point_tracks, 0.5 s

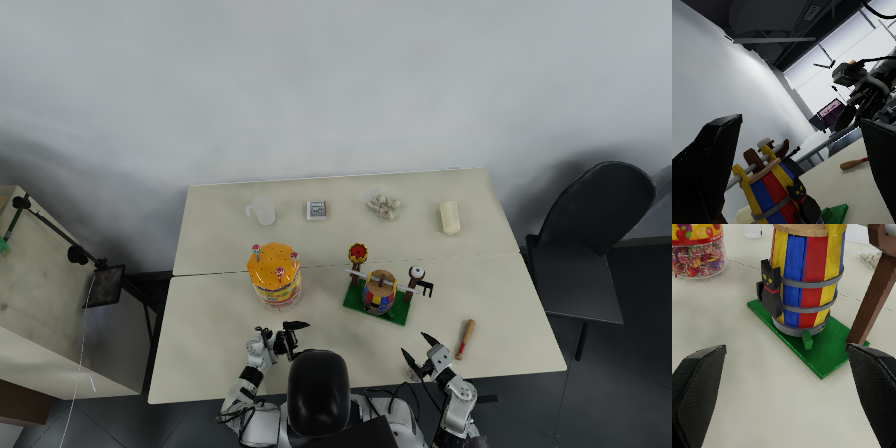R 213 324 1013, -56 -53 64, 82 -49 31, 66. L -66 298 975, 86 -24 -45, 31 95 9, 66. Camera 1159, 0 -57 -82
0: (447.6, 379.1, 0.937)
1: (402.4, 353.1, 1.000)
2: (426.4, 334.5, 1.026)
10: (274.3, 343.0, 1.029)
11: (315.7, 353.7, 0.979)
12: (305.2, 323.3, 0.971)

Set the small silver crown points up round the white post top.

0: (463.6, 399.6, 0.950)
1: (415.9, 380.6, 1.017)
2: (436.5, 358.6, 1.049)
10: (274.4, 343.1, 1.029)
11: (315.8, 353.8, 0.979)
12: (305.3, 323.3, 0.971)
